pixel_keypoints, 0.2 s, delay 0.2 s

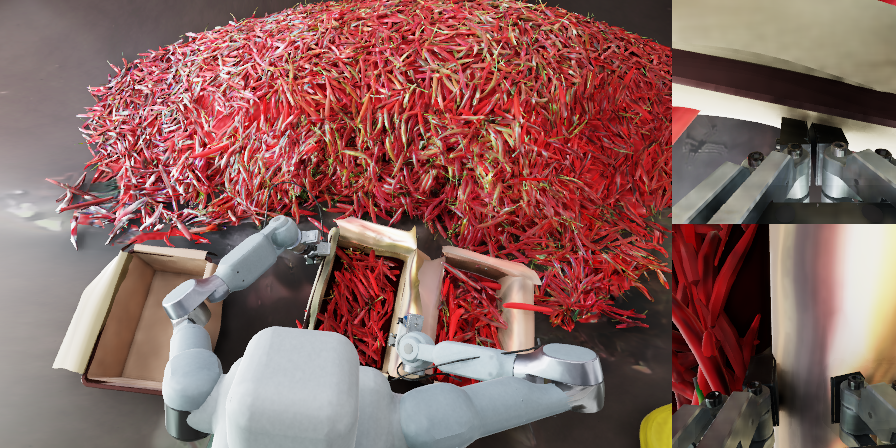R 206 388 1313, -2 20 98, 98 22 -2, 22. L -41 140 1466, 43 39 82, -4 91 -41, 2. Camera 1537, 2 -40 -92

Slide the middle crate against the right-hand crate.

R578676503567669503576672502 L482540490498562488498548491
